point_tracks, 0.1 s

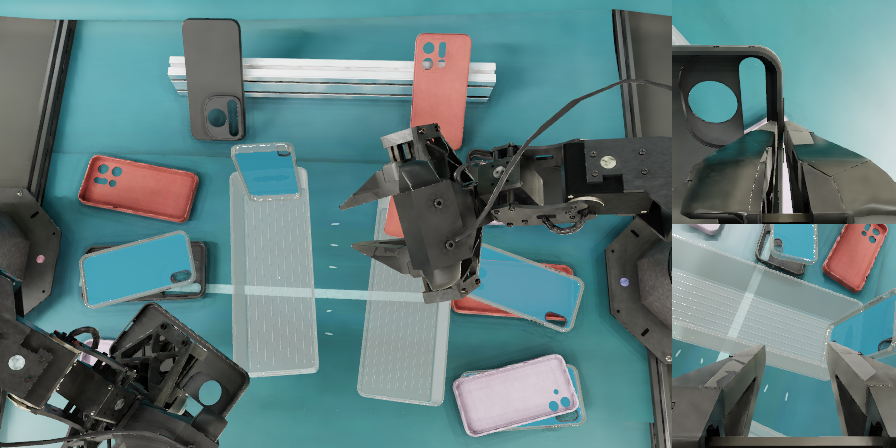R 23 0 572, -77 18 61, -26 -96 -5, 34. L -172 198 627, 21 43 88, -58 78 -25, 2. Camera 790, -2 -28 -96
0: (474.4, 198.9, 0.499)
1: (367.6, 251.2, 0.574)
2: (353.0, 197.6, 0.571)
10: (111.5, 390.8, 0.522)
11: (166.2, 421.2, 0.625)
12: (179.7, 403.2, 0.630)

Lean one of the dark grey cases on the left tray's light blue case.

0: (494.6, 244.2, 0.487)
1: (383.2, 288.3, 0.564)
2: (365.0, 236.0, 0.555)
10: (129.8, 377.8, 0.501)
11: (191.2, 420.6, 0.597)
12: (204.7, 404.3, 0.601)
